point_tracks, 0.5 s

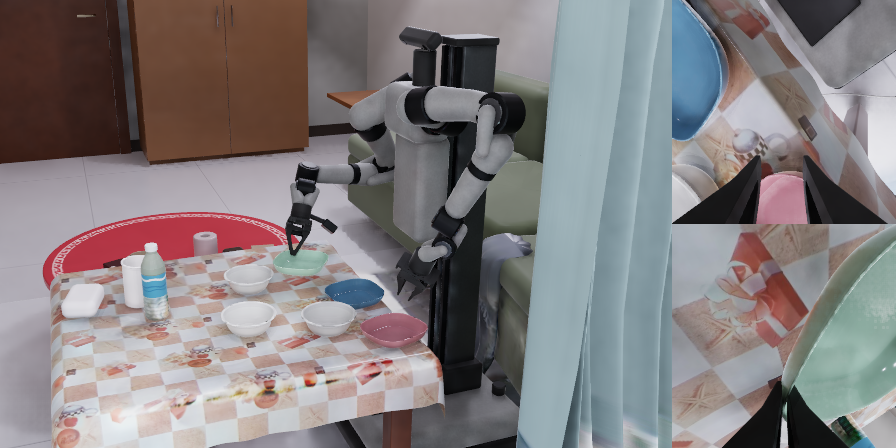R -120 78 2111, -18 97 -14, 13 -12 -98, 3. L 173 174 1864, -32 75 57, 86 48 -15, 26. Camera 873, 0 -94 -34
0: (301.5, 210.2, 2.128)
1: (293.2, 251.8, 2.123)
2: (293.8, 251.1, 2.100)
10: (424.1, 258.7, 1.795)
11: (413.6, 298.4, 1.860)
12: (397.3, 289.2, 1.867)

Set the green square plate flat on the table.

0: (300.6, 212.5, 2.095)
1: (291.5, 254.6, 2.088)
2: (291.9, 254.0, 2.069)
10: (432.3, 260.0, 1.771)
11: (421.4, 301.3, 1.832)
12: (404.2, 292.1, 1.839)
